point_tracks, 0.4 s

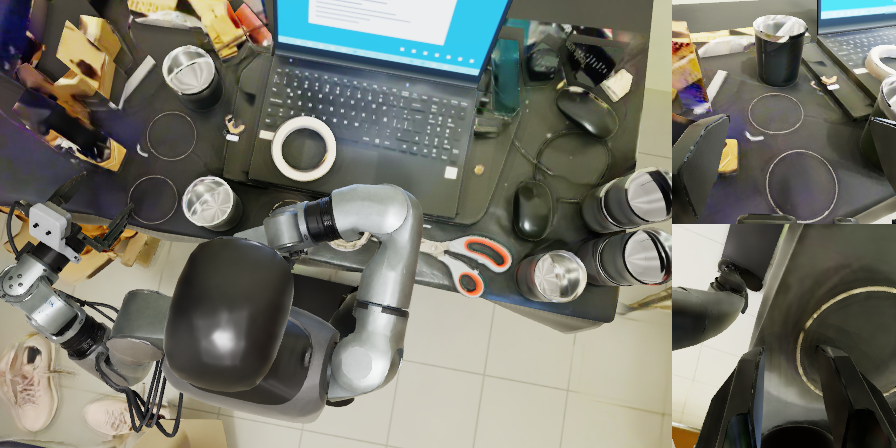R -72 33 997, -4 14 99, -19 -97 13, 27. L -347 -44 881, 52 -77 37, 85 52 -10, 82. Camera 1007, 0 -11 -99
0: (291.7, 234.9, 0.878)
1: (296.3, 256.7, 0.994)
2: (291.4, 229.9, 1.000)
10: (49.2, 258.1, 0.837)
11: (132.6, 212.4, 0.876)
12: (77.9, 177.3, 0.886)

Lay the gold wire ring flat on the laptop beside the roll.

0: (292.0, 236.0, 0.878)
1: (296.4, 257.2, 0.994)
2: (291.3, 229.9, 0.999)
10: (49.1, 258.1, 0.837)
11: (132.5, 212.4, 0.876)
12: (77.8, 177.3, 0.886)
